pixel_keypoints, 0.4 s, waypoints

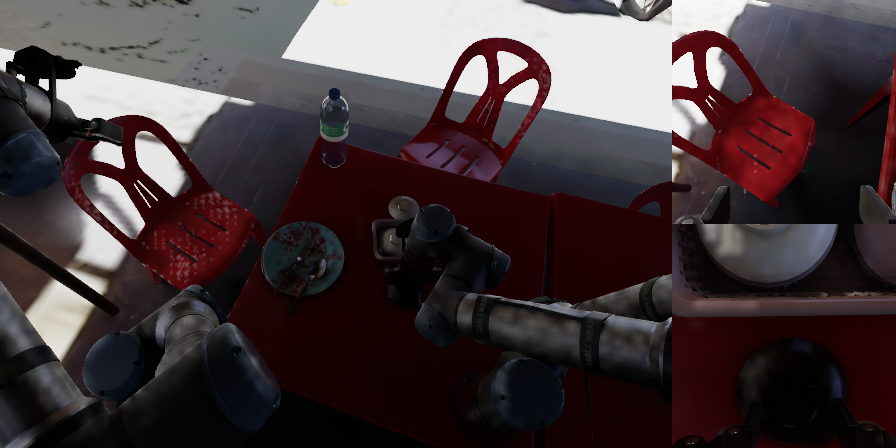R 187 158 997, 0 52 85, 100 -1 1, 54. L -457 -160 740, 2 5 100, 100 4 -2, 87. Camera 974, 1 -52 -85

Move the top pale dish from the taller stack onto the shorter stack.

R582552472556584475589583476 L218347500293378500236375500
